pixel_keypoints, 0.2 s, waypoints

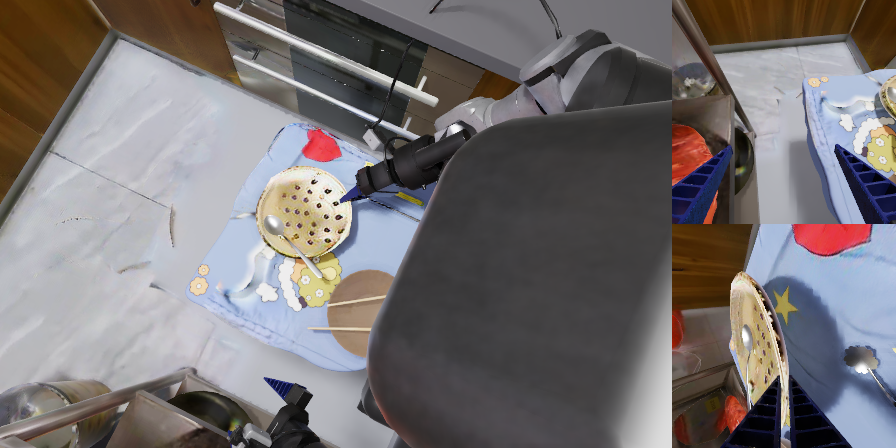R 18 -52 1054, -76 26 60, 61 -3 79, 9. L -147 313 845, -66 -33 67, 55 -82 14, 103. Camera 1093, 0 -18 -98

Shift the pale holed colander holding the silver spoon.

R551440498500457502506459495
